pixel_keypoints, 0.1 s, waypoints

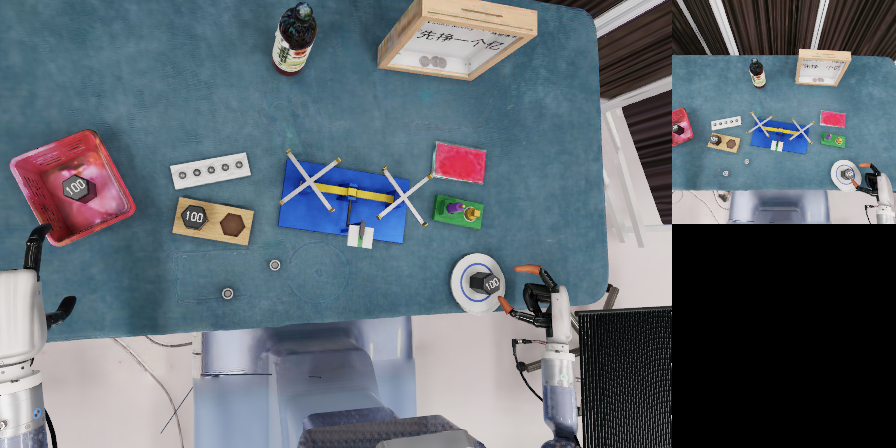R 343 121 905, -85 -50 16, 52 -85 7, 57, tips -16 87 132, -26 140 140, -29 76 89, -43 78 74, -58 79 61. L -374 58 620, 17 -44 88, 0 -89 -45, 104, tips 11 65 141, 23 160 143, 23 80 76, 40 82 68, 57 81 60. Camera 894, 25 -5 -97

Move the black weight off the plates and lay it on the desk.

R716644527655619514671573521
